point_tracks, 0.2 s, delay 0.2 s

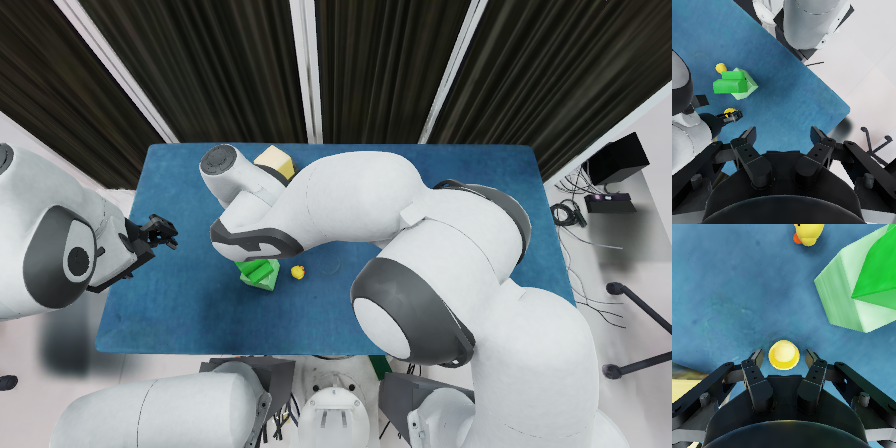R -208 6 889, 0 37 93, -62 73 -29, 66. L -352 66 624, 0 37 93, -79 57 -23, 85. Camera 851, 0 -37 -93
0: (247.7, 207.8, 0.777)
1: (269.8, 214.8, 0.901)
2: (247.9, 238.0, 0.877)
10: (110.3, 237.6, 0.513)
11: (124.8, 275.4, 0.613)
12: (175.4, 242.5, 0.636)

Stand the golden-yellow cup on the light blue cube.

0: (247.3, 207.4, 0.777)
1: (264.5, 219.7, 0.895)
2: (252.7, 232.1, 0.882)
10: (110.3, 237.5, 0.513)
11: (125.0, 275.3, 0.613)
12: (175.4, 242.5, 0.636)
